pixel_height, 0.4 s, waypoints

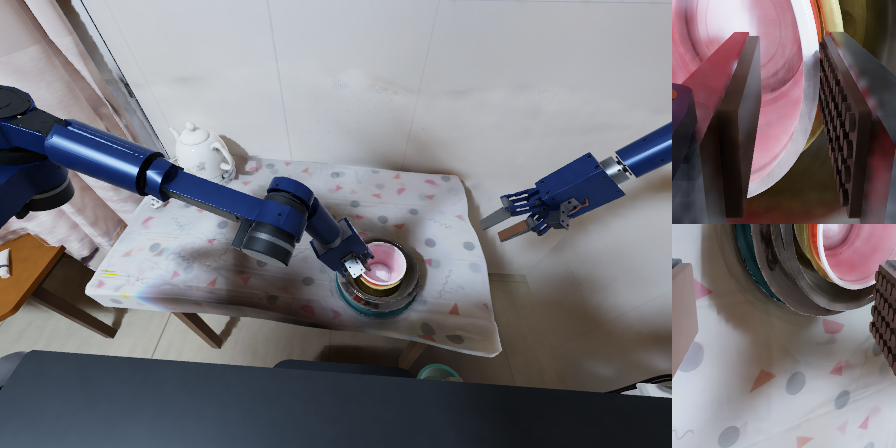R 305 443 340, -58 82 4, -81 -58 6, 49. L 57 582 336, 37 91 17, -83 41 -39, 17. Base. Head 4 51. Camera 671, 0 78 62, 100 0 0

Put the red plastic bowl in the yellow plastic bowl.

R496230228500500500501 L360264113500500500501 B500500500 E499499
